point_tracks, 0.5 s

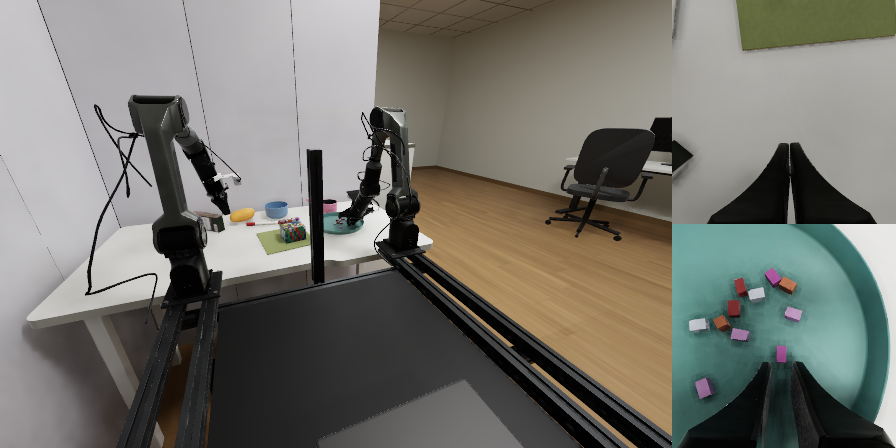R 65 -8 1103, -28 56 78, 89 -16 43, 14. L -392 -47 894, 24 86 46, 42 33 -85, 0. Camera 442, 0 -92 -39
0: (360.2, 205.6, 1.008)
1: (347.4, 222.9, 1.095)
2: (354.0, 221.7, 1.110)
10: (210.8, 179.7, 0.839)
11: (226.7, 211.8, 0.885)
12: (226.5, 210.2, 0.902)

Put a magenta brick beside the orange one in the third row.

0: (361.2, 208.3, 1.003)
1: (346.9, 222.1, 1.098)
2: (353.5, 220.8, 1.112)
10: (210.8, 179.7, 0.839)
11: (226.8, 211.9, 0.885)
12: (226.5, 210.3, 0.902)
